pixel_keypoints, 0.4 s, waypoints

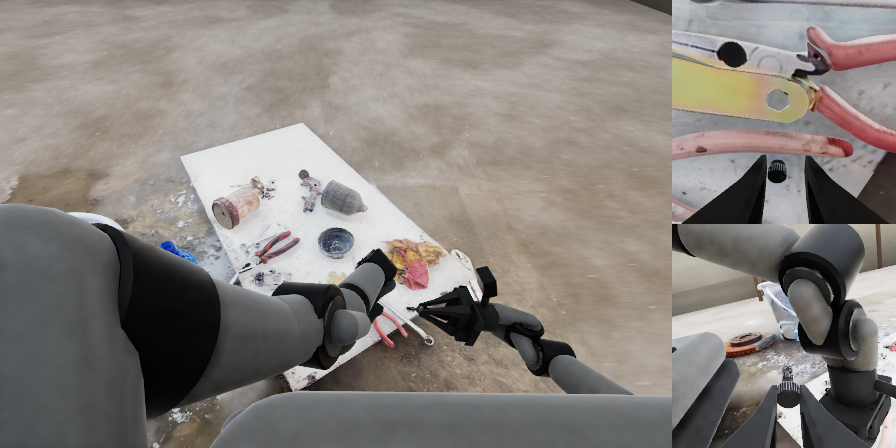R 172 167 642, -99 -12 -9, -1 -54 84, 13. L 50 244 819, -1 70 71, 73 49 -47, 24. Base. Camera 767, 1 -71 -71

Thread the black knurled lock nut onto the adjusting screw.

R646637500589634509587623491 L520607502525657500510637504 B500500500
